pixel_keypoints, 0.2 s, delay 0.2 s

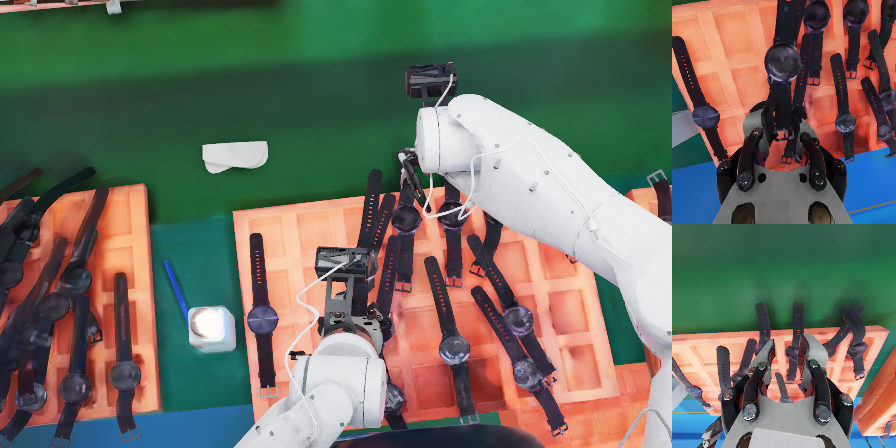R 151 -93 1240, 1 1 100, 100 -7 -1, 32. L 33 121 1188, 12 -27 95, 99 3 -11, 20. Camera 1280, 0 -24 -97

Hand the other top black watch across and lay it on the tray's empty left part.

R632392521597398518634390520 L486727502500670504486670501
